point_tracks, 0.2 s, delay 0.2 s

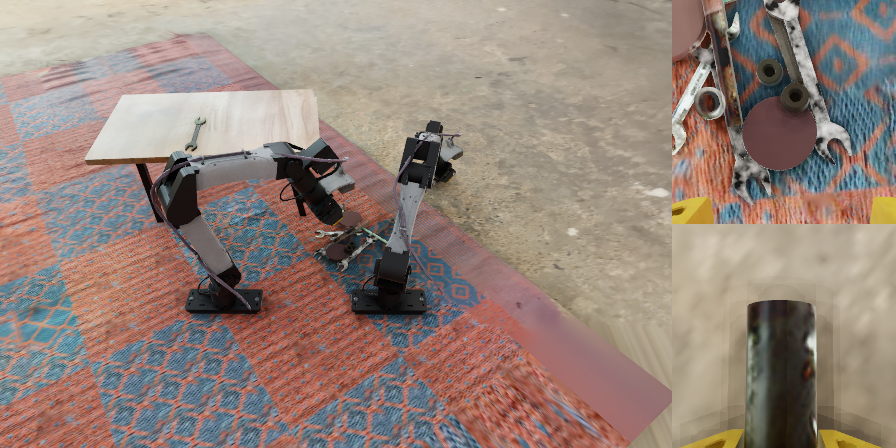R 386 -173 1611, 49 38 79, 56 56 -61, 22. L -14 -31 1204, 42 48 77, 48 60 -64, 51. Camera 990, 0 -73 -68
0: (433.0, 159.5, 1.516)
1: (439.6, 172.9, 1.624)
2: (447.9, 178.7, 1.598)
10: (310.0, 188.3, 1.112)
11: (337.1, 220.3, 1.182)
12: (324.5, 204.9, 1.227)

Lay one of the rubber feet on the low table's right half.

0: (433.0, 158.9, 1.516)
1: (439.9, 172.3, 1.623)
2: (447.6, 177.7, 1.599)
10: (311.6, 192.5, 1.135)
11: (338.5, 223.8, 1.204)
12: (326.4, 208.4, 1.250)
